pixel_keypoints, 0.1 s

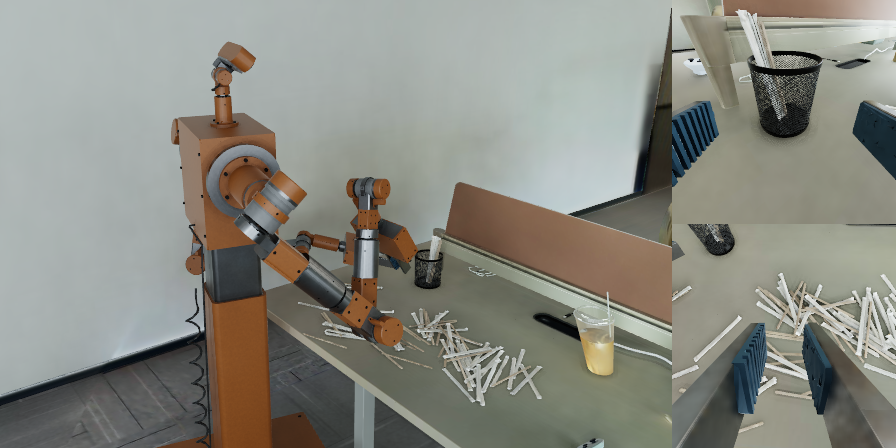R 167 106 1703, 43 65 63, 64 27 -72, 24. L 181 106 2067, 97 22 7, -1 34 -94, 88. Base. Camera 895, 0 -94 -34

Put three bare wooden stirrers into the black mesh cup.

done
